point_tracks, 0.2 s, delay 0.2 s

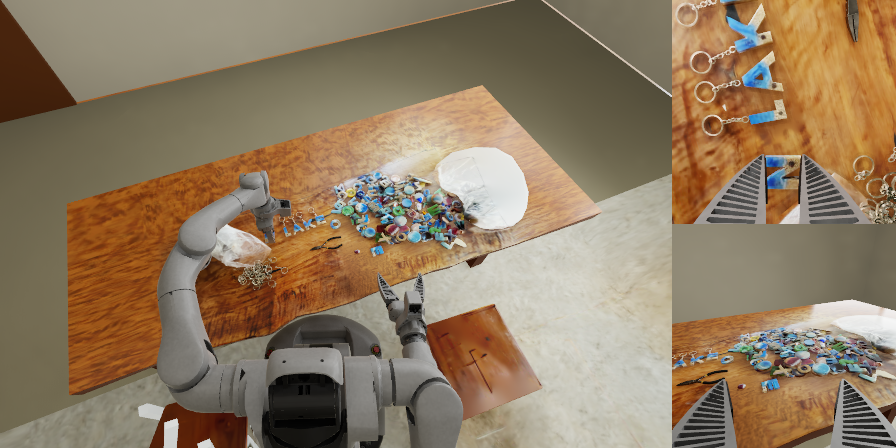R 201 167 1165, -2 -59 80, 100 0 3, 119. L -249 46 1427, 1 52 85, 16 84 -52, 38. Camera 1252, 0 -53 -85
0: (405.8, 305.7, 1.069)
1: (377.3, 276.6, 1.163)
2: (420.8, 276.5, 1.167)
10: (266.9, 219.4, 1.325)
11: (272.6, 242.3, 1.412)
12: (271.5, 229.6, 1.442)

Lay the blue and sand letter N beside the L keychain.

0: (405.8, 305.7, 1.069)
1: (377.4, 276.6, 1.163)
2: (420.8, 276.5, 1.167)
10: (267.3, 220.0, 1.326)
11: (272.8, 242.0, 1.415)
12: (271.9, 231.3, 1.441)
